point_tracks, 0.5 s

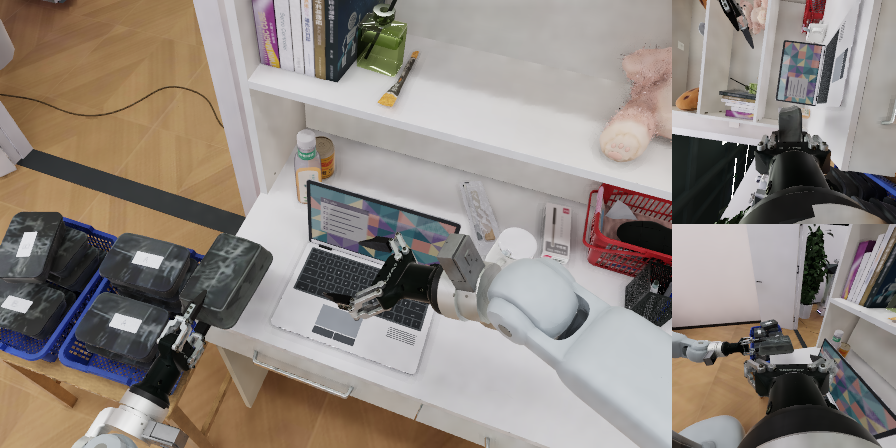R 8 67 803, -74 -9 67, 52 -71 48, 102. L -228 140 939, 39 -76 52, 13 61 78, 46. Camera 1003, 0 -57 -82
0: (406.9, 280.2, 0.723)
1: (320.3, 298.8, 0.774)
2: (361.4, 239.0, 0.832)
10: (170.9, 363.0, 0.876)
11: (213.8, 311.4, 0.965)
12: (201.7, 293.1, 0.913)

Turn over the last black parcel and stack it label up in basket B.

0: (406.9, 280.2, 0.723)
1: (320.2, 298.9, 0.774)
2: (361.3, 238.9, 0.832)
10: (170.5, 362.7, 0.875)
11: (212.9, 305.3, 0.940)
12: (202.7, 299.0, 0.936)
